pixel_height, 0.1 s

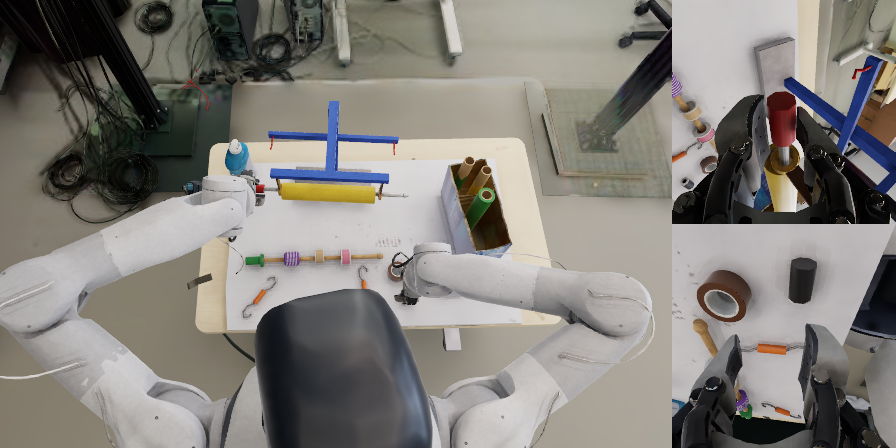R 180 1137 318, -8 99 13, 4 14 -99, 47. L -182 943 493, 4 82 57, 4 -57 82, 21. Camera 1213, 1 92 40, 100 -1 0

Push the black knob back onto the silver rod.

R411294064486508493499 L253189271500500500495
